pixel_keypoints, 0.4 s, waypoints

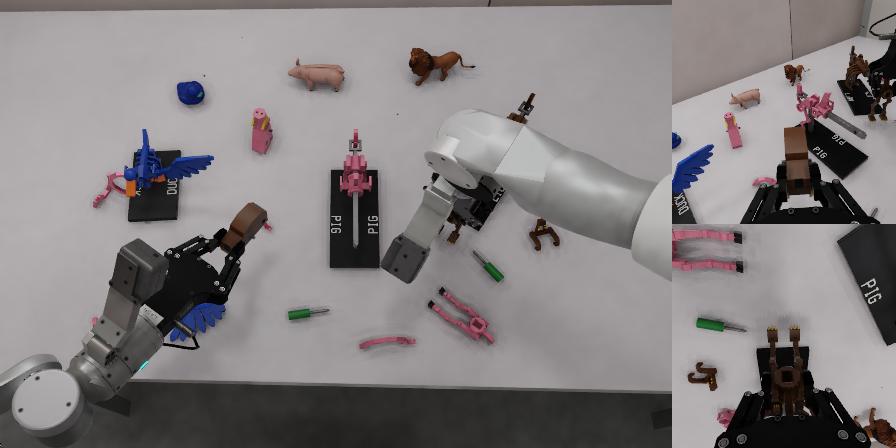R 163 -18 832, 12 25 96, -82 -52 24, 28. L -131 25 743, 56 -62 55, 82 52 -24, 21. Camera 848, -1 -41 -91

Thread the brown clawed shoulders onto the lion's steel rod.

R631431512630477515618467507 L324632500400537503387523496
